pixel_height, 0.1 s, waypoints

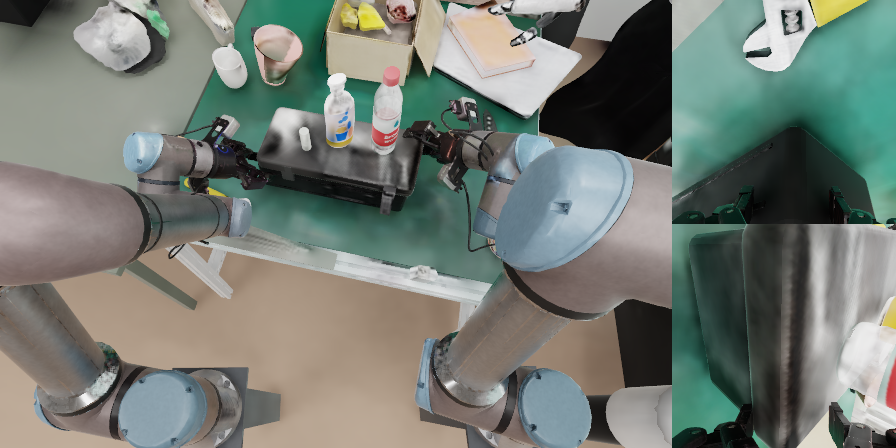R 171 776 563, -53 62 58, -65 -74 19, 63. L -189 823 527, 60 72 35, -52 1 86, 63. Camera 911, -2 91 41, 100 2 0

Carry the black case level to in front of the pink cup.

R400136135501500501499 L255160093502502500469
